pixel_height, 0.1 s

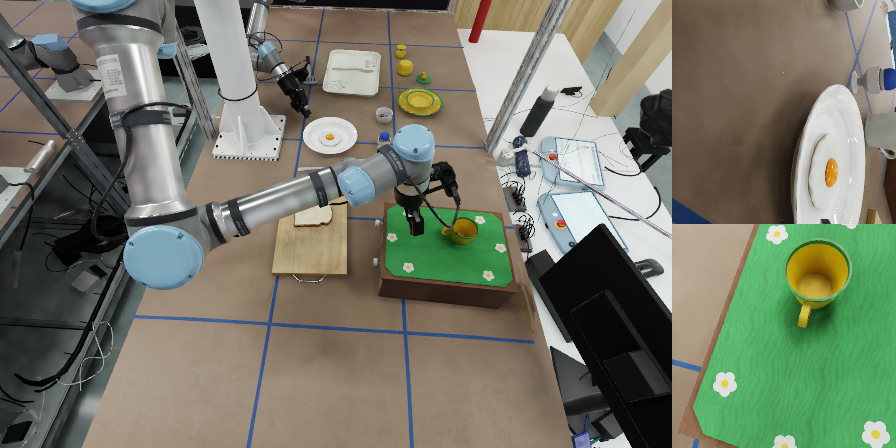R 197 744 532, 17 98 11, 19 8 -98, 87. L -120 944 1225, 55 56 -62, 37 -83 -42, 26. Camera 1003, 0 82 57, 100 0 0

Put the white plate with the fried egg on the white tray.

L313120041500500500501
